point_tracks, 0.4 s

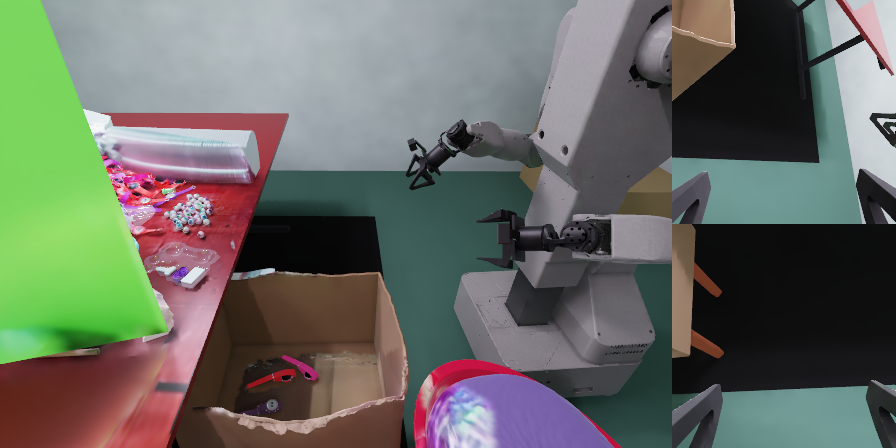R 251 -147 1233, -66 61 44, 5 -55 84, 89. L 362 40 914, -70 6 71, 6 -99 14, 89. Base. Camera 633, 0 -83 -56
0: (439.0, 155.3, 1.180)
1: (413.1, 187.7, 1.187)
2: (409.0, 173.1, 1.279)
10: (534.3, 238.6, 0.828)
11: (482.0, 218.2, 0.921)
12: (481.7, 262.0, 0.906)
base: (0.000, 0.000, 0.000)

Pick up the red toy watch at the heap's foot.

0: (439.4, 148.5, 1.153)
1: (413.5, 182.3, 1.160)
2: (409.3, 167.8, 1.252)
10: (538.1, 233.0, 0.816)
11: (486.4, 210.0, 0.908)
12: (485.2, 254.3, 0.904)
